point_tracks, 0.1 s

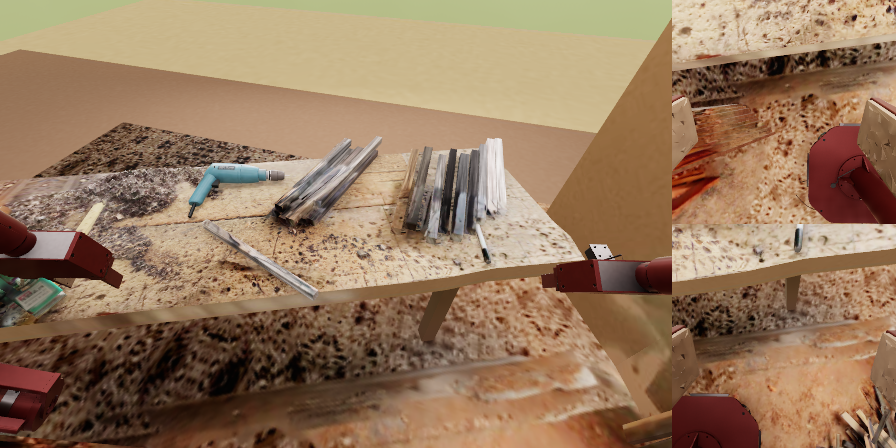R 411 101 558, -1 22 98, 100 3 0, 74. L -419 95 549, -1 48 88, 100 2 0, 74. Base. Camera 728, 1 -70 -71
0: (634.8, 277.8, 0.441)
1: (544.6, 280.9, 0.558)
2: (598.4, 282.5, 0.558)
10: (34.2, 250.9, 0.443)
11: (118.9, 279.8, 0.549)
12: (64.1, 278.9, 0.549)
base: (0.000, 0.000, 0.000)

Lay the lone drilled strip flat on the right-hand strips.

10: (34.9, 250.7, 0.444)
11: (119.6, 279.5, 0.549)
12: (65.0, 278.7, 0.549)
base: (0.002, 0.000, 0.001)
